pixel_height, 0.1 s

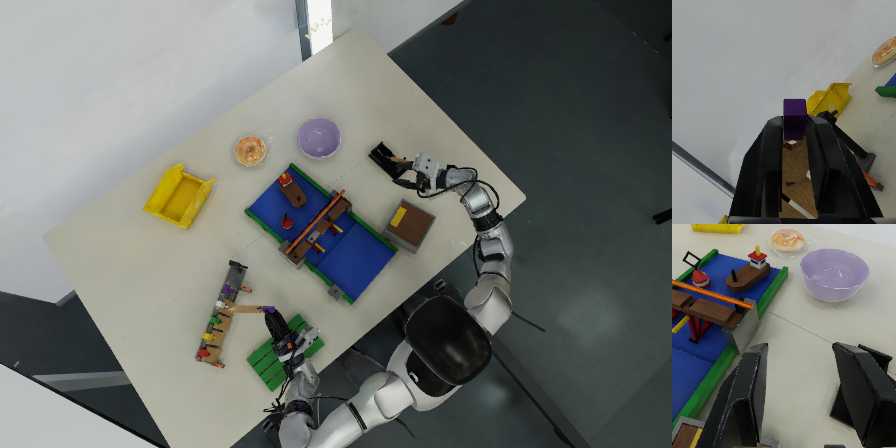R 163 1045 464, -86 41 30, 32 -2 95, 41. L -155 1040 106, -46 -21 86, 46 77 44, 12. Camera 1215, 0 95 30, 100 0 0

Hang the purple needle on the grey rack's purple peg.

R399174170500500500499 L264311180520476469488
